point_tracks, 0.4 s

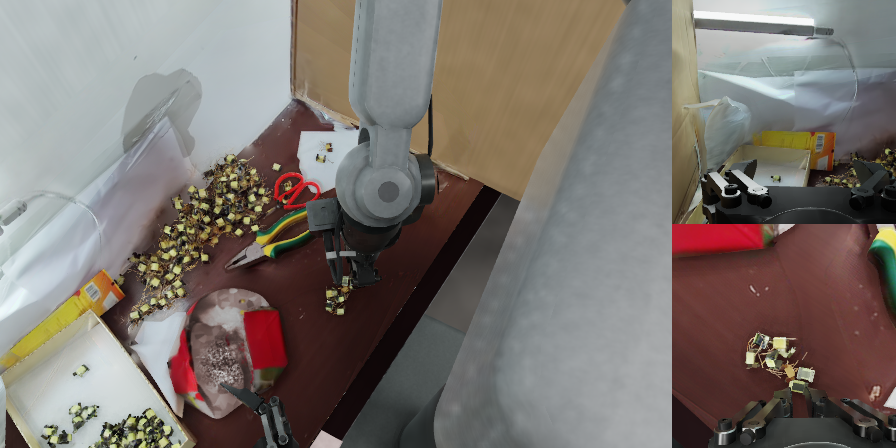R 31 93 882, -5 47 88, -16 -88 46, 15. L -149 211 593, -77 -36 53, 59 -71 38, 89. Camera 842, 0 -45 -89
0: (362.6, 250.0, 0.776)
1: (357.5, 292.4, 0.874)
2: (353.8, 272.2, 0.890)
10: (276.3, 489.8, 0.530)
11: (230.2, 379.3, 0.614)
12: (159.8, 465.9, 0.572)

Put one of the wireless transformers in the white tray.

0: (362.2, 243.7, 0.758)
1: (356.5, 284.8, 0.858)
2: (353.7, 270.2, 0.870)
